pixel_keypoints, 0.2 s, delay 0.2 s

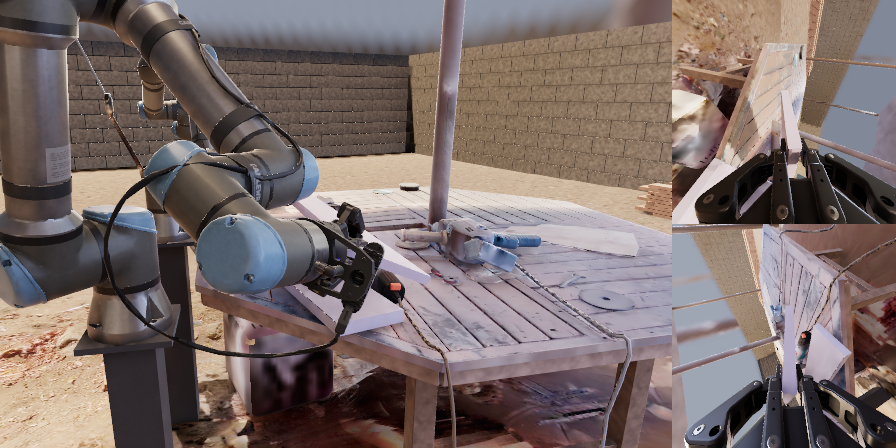R 30 39 725, 41 5 91, -37 92 12, 23. L -388 -289 1955, 91 37 -17, 35 -93 -10, 23. Camera 421, 0 -97 -26

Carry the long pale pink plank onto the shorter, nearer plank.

R469555494509544497503561493 L376386499402397499401404498
